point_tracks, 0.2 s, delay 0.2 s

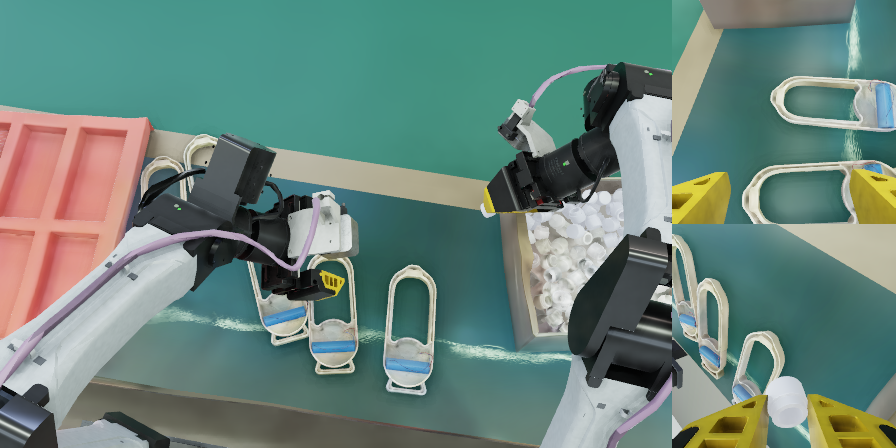R 217 -25 768, -59 38 71, 77 0 64, 20. L -3 39 719, 75 21 63, 2 94 -34, 61. Camera 823, 0 -38 -93
0: (577.2, 165.0, 0.683)
1: (488.5, 204.8, 0.755)
2: (505.8, 205.4, 0.781)
10: (253.8, 236.6, 0.643)
11: (334.5, 286.6, 0.705)
12: (333.0, 225.1, 0.732)

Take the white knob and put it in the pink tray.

0: (542.0, 173.5, 0.655)
1: (441.7, 197.9, 0.711)
2: (454.8, 202.3, 0.739)
10: (247.1, 217.6, 0.661)
11: (340.3, 258.1, 0.700)
12: (340.2, 204.6, 0.721)
